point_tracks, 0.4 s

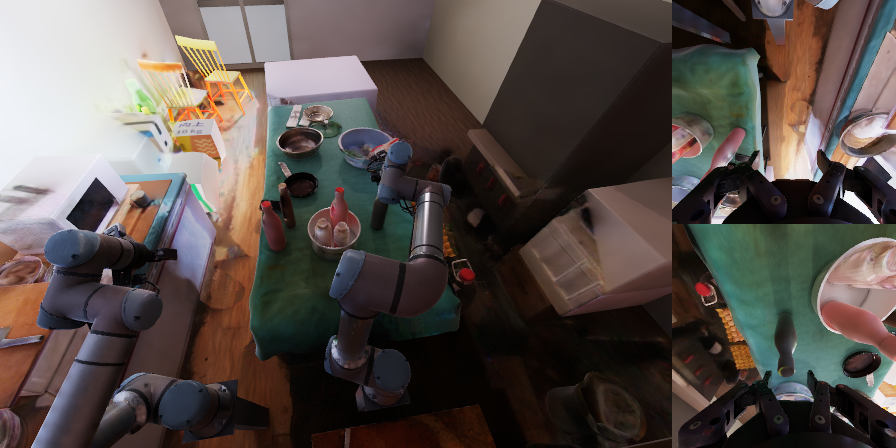R 213 -180 1147, 2 15 99, -100 -5 3, 59. L -547 108 822, -7 20 98, -99 14 -9, 88. Camera 1110, 0 -62 -78
0: (390.0, 173.0, 1.029)
1: (394.3, 182.9, 1.146)
2: (375.9, 182.0, 1.149)
10: (133.6, 255.8, 0.705)
11: (141.6, 261.5, 0.817)
12: (177.9, 256.3, 0.827)

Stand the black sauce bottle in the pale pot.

0: (391.0, 172.9, 1.029)
1: (395.2, 182.8, 1.147)
2: (376.9, 182.0, 1.149)
